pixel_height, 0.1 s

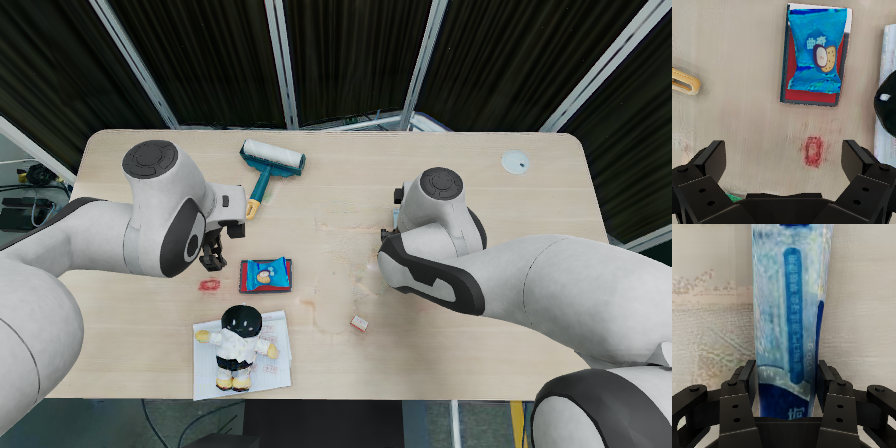R 170 870 286, -1 100 0, 100 1 -4, 41. L -236 747 254, 0 100 -1, 11 -1 -99, 82. Camera 905, 1 93 37, 100 -1 0

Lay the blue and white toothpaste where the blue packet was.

R408252048500496499460 L221242158501500500499
